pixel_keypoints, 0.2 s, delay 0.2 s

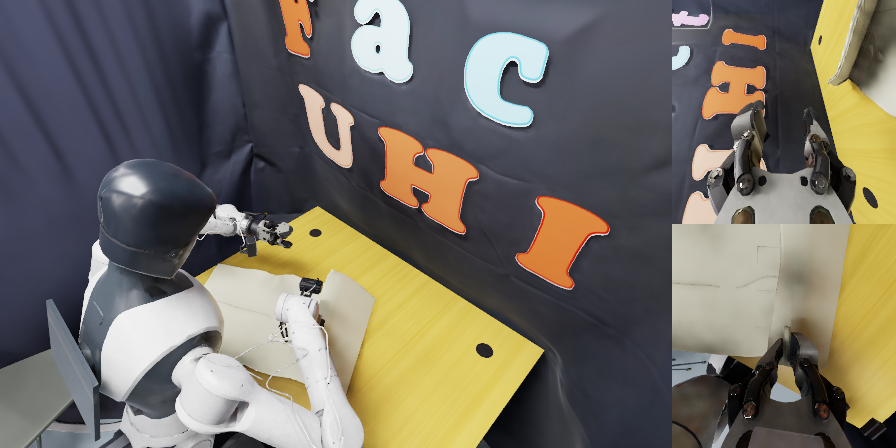R -72 317 1292, 12 35 93, 97 14 -18, 9. L -165 52 1423, 94 28 -22, -7 75 66, 48. Camera 1264, -1 -77 -64

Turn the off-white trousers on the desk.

R492633476494640478500641479 L423508500454534502453510498
